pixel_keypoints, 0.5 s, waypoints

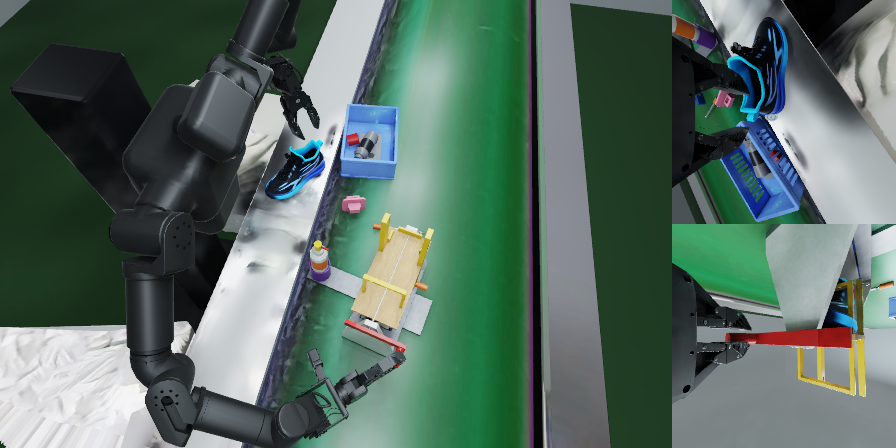R 155 328 996, 86 -44 25, -1 -52 -85, 20. L -93 -320 1408, 32 62 71, 72 -65 24, 59. Camera 1197, -1 -52 -86

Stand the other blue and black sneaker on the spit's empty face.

R522738500562700491564696509 L470348539492378535473400535
